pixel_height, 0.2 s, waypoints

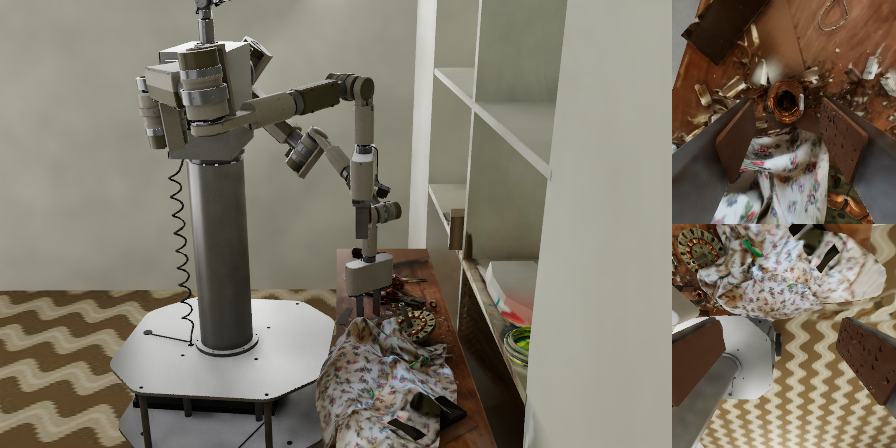R 61 515 1403, 1 100 2, -11 2 -99, 84. L 92 906 1734, 0 100 1, 82 0 57, 49. Camera 941, 0 34 94, 100 0 0

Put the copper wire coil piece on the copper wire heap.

R364226426500500500500 L368319019500501500499
